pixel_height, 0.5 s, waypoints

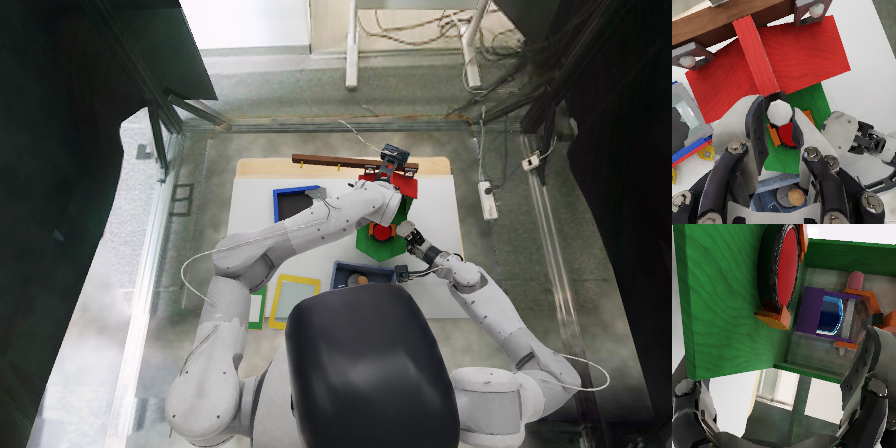R 193 1145 450, -68 26 68, -19 -97 18, 99. L 142 961 510, 27 79 56, 90 0 -43, 18. Camera 1239, -1 92 39, 100 1 0

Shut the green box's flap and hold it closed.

R403224156500500500501 L391184310500500500482
